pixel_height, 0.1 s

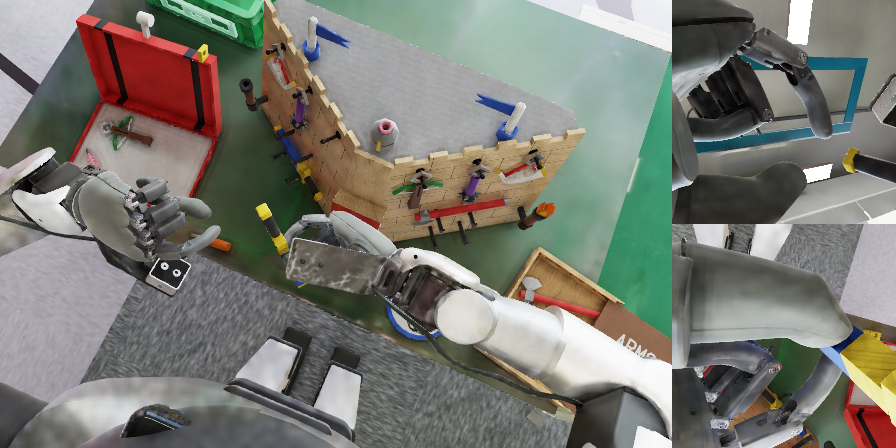R -61 631 119, -85 30 -44, -28 45 85, 18, tips 97 102 120, 79 145 118, 44 105 59, 26 112 67, 5 111 69. L -149 575 144, 91 9 41, -39 56 73, 25, tips 46 -104 136, 37 -154 130, 12 -108 69, -7 -113 76, -29 -111 74. Camera 974, 0 97 24, 100 0 0

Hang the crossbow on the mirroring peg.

R321256304520506481482t500500500i500500500 L192206365481486506504t500499500i500501500
